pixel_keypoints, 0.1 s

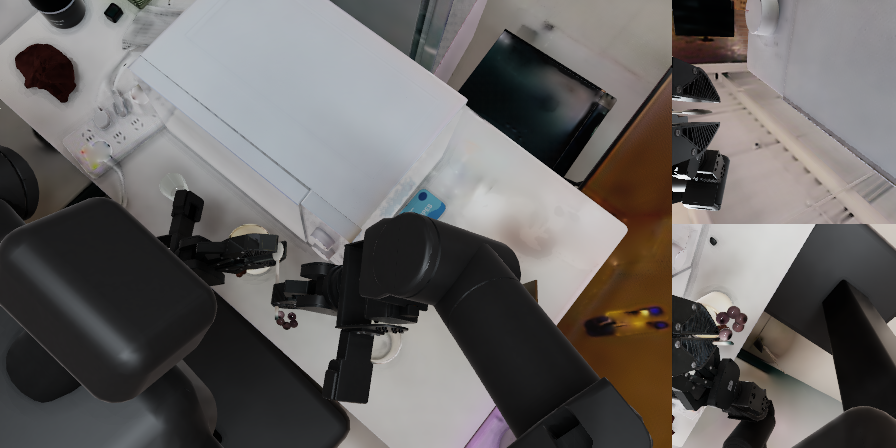R -79 101 833, -53 17 83, -84 -24 -49, 4. L -88 34 875, 89 -18 -42, -45 -39 -80, 21. Camera 1124, 0 -26 -97

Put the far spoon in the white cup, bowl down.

R489596493450609492437604495 L369555496426526492444544499
